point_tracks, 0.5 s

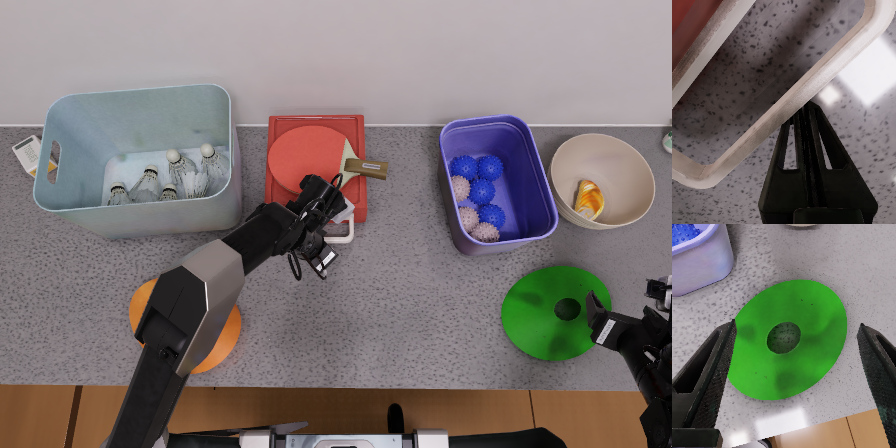R 412 119 663, 21 -42 88, 96 25 -10, 74. L -35 48 881, 19 18 96, 71 66 -26, 5. Camera 873, 0 -36 -93
0: (654.9, 363.9, 0.557)
1: (588.0, 297.8, 0.668)
2: (654.5, 315.3, 0.658)
10: (301.2, 239.4, 0.765)
11: (322.1, 253.1, 0.878)
12: (313.1, 244.5, 0.884)

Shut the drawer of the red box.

0: (654.9, 363.9, 0.557)
1: (587.9, 297.8, 0.668)
2: (654.7, 315.4, 0.658)
10: (301.3, 241.7, 0.758)
11: (322.1, 253.9, 0.872)
12: (313.1, 245.4, 0.877)
